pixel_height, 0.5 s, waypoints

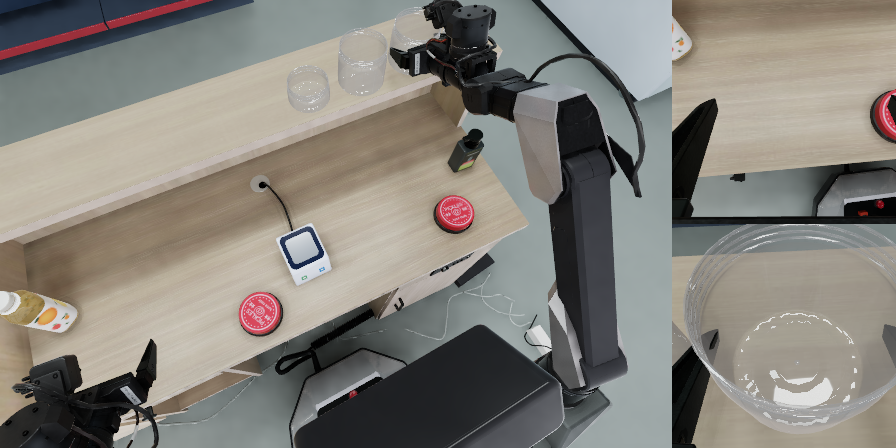R 165 527 646, -37 35 86, 92 -1 40, 97. L -341 588 36, -27 59 76, 94 -2 35, 106. Camera 846, 0 91 41, 100 0 0

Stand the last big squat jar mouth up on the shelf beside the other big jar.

R416044318500501501509 L110364259500499502501
